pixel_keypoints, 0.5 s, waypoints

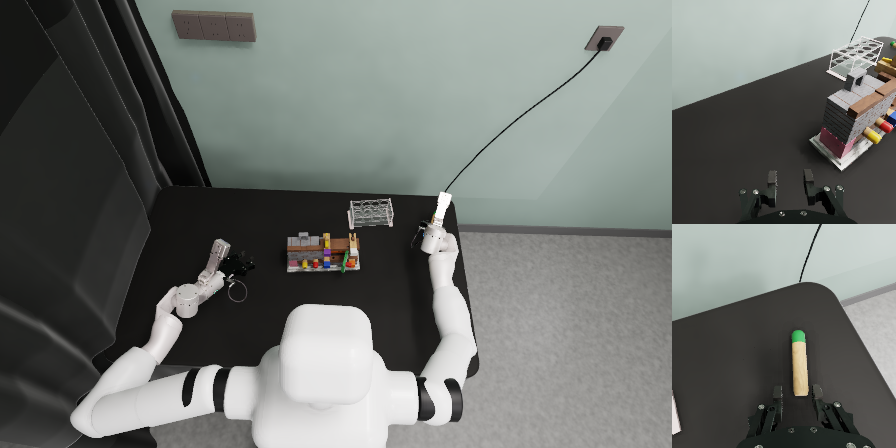R 363 3 1497, 22 -20 96, 94 30 -15, 31. L -297 111 1302, 47 -42 78, 85 46 -26, 28. Camera 1309, 3 -53 -85

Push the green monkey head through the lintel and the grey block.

R598511510589497510605505509 L386578500417556499404544501
